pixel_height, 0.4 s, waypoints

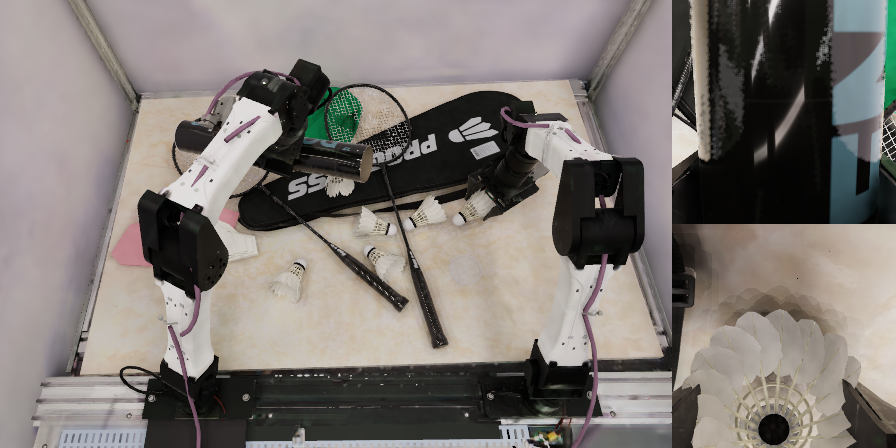R 276 918 546, -9 99 7, 55 11 -83, 52. L -133 756 575, -38 83 40, 26 -32 91, 63. Camera 953, -3 88 48, 100 4 0

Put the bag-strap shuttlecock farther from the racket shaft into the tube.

R489189084518504503495 L282153196500500500460
